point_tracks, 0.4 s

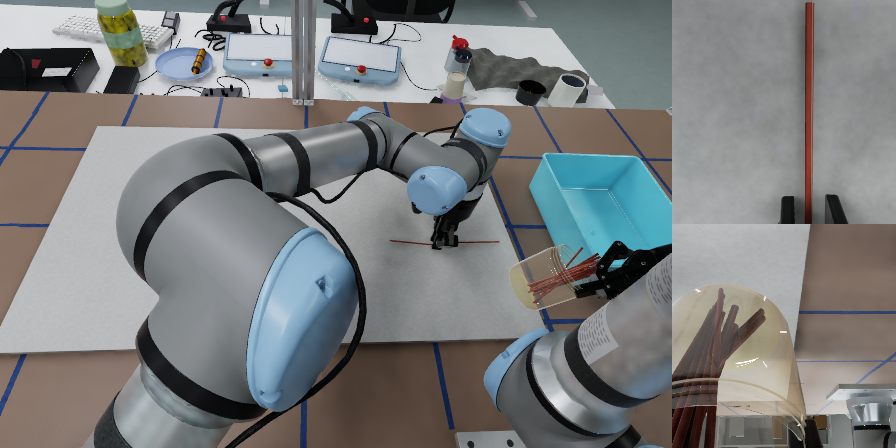R 398 107 641, -90 31 31, 6 79 -61, 4. L 219 38 864, -7 61 79, 7 -78 62, 18. Camera 711, 7 -61 -79
0: (669.7, 270.0, 0.604)
1: (580.0, 284.1, 0.649)
2: (586.6, 297.4, 0.634)
10: (453.6, 205.5, 0.770)
11: (436.2, 234.4, 0.876)
12: (437.6, 248.7, 0.853)

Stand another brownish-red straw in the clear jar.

0: (669.7, 270.1, 0.604)
1: (580.6, 285.2, 0.648)
2: (586.0, 296.2, 0.635)
10: (453.5, 206.2, 0.770)
11: (436.0, 235.1, 0.876)
12: (437.4, 249.2, 0.853)
